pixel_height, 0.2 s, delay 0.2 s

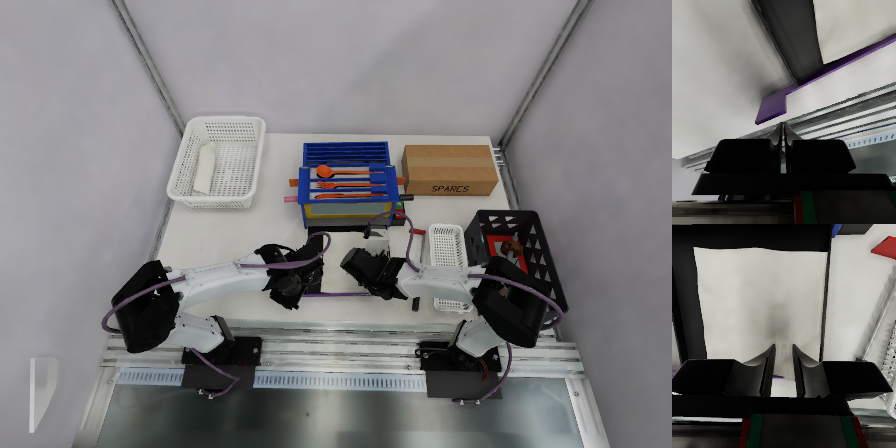R 92 922 385, -2 75 66, 100 0 2, 25. L -127 915 292, 7 99 15, 88 1 -48, 0. Camera 960, 0 86 51, 100 0 0

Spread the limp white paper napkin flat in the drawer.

R371273027500501498500 L290304045
